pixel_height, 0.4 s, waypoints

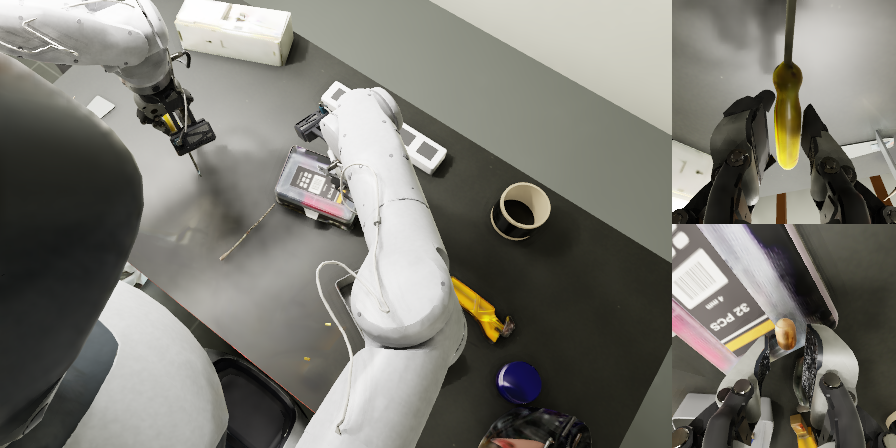R 34 893 422, -2 99 12, 80 -5 60, 24. L -296 841 508, 0 100 0, -85 0 -52, 18. Camera 961, 0 94 35, 100 0 0

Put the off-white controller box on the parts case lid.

R354181078500499500501 L174127121500500500482
